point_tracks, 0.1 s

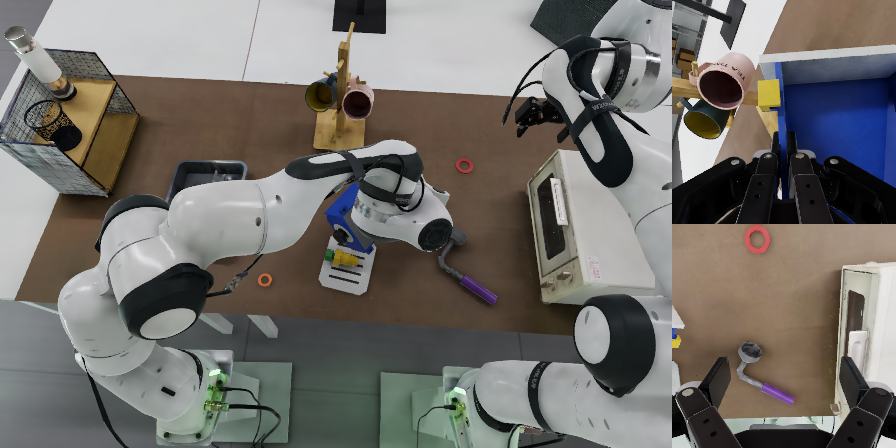R 456 -197 893, -5 39 92, 99 15 -1, 87. L 125 -148 993, -14 -50 85, 42 75 51, 7. Camera 1045, 1 -41 -91
0: (569.8, 100.9, 0.783)
1: (514.6, 133.3, 0.893)
2: (561.7, 140.4, 0.892)
10: (399.2, 185.0, 0.891)
11: (387.7, 169.4, 1.000)
12: (383.9, 160.7, 0.986)

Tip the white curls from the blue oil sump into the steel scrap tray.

10: (380.0, 173.0, 0.847)
11: (369.2, 159.3, 0.956)
12: (366.0, 152.2, 0.947)
